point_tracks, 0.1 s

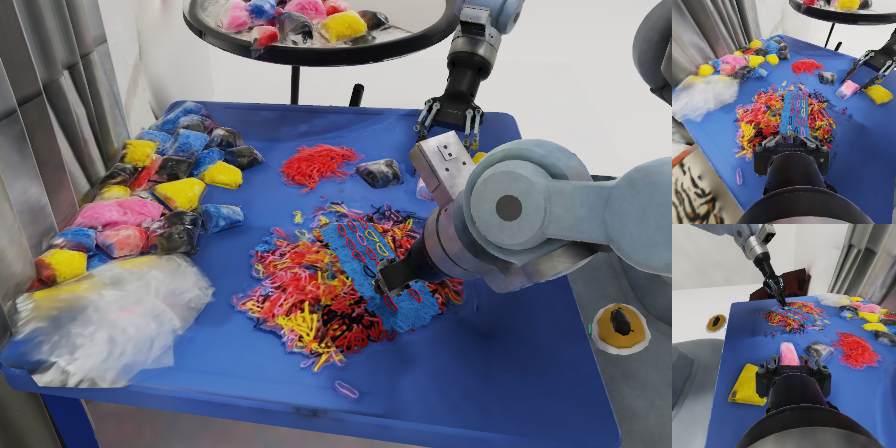R 150 -78 949, -33 92 -20, -92 -26 30, 54. L 56 75 740, -30 32 90, 85 -33 40, 14. Camera 558, 1 -77 -64
0: (457.3, 102.6, 0.973)
1: (458.2, 178.3, 0.938)
2: (411.3, 166.8, 0.960)
10: (427.7, 260.2, 0.632)
11: (395.4, 281.6, 0.747)
12: (371.6, 292.3, 0.733)

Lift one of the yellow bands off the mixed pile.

0: (457.4, 102.7, 0.973)
1: (458.6, 178.5, 0.938)
2: (411.0, 166.8, 0.961)
10: (427.0, 262.1, 0.637)
11: (394.9, 283.0, 0.752)
12: (371.2, 293.6, 0.738)
